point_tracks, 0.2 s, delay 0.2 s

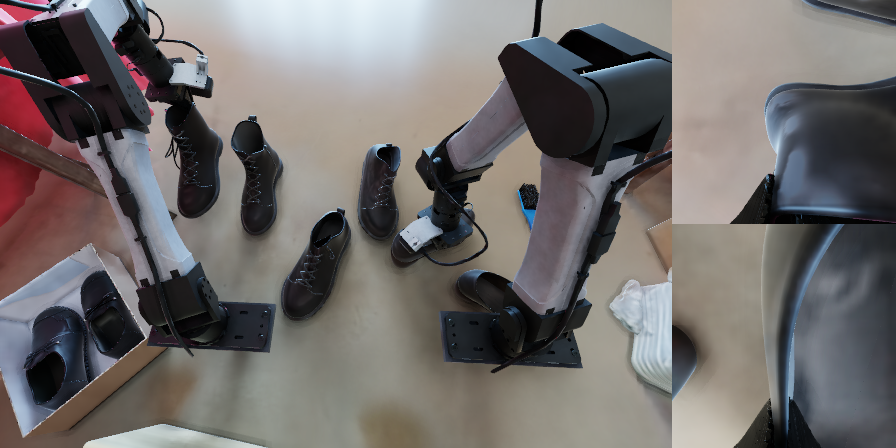R 241 49 692, 15 62 77, -46 -64 61, 6. L -346 -276 701, 14 34 93, -2 94 -34, 9. Camera 705, -4 -46 -89
0: (446.6, 211.3, 0.599)
1: (443.6, 248.9, 0.684)
2: (436.1, 241.4, 0.699)
10: (152.7, 64.4, 0.589)
11: (187.9, 112.0, 0.696)
12: (190.2, 101.9, 0.706)

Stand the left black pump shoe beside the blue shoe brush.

0: (452.5, 200.8, 0.564)
1: (447.6, 241.0, 0.650)
2: (441.4, 234.9, 0.662)
10: (166.0, 83.6, 0.631)
11: (197.0, 128.8, 0.731)
12: (199.3, 122.8, 0.740)
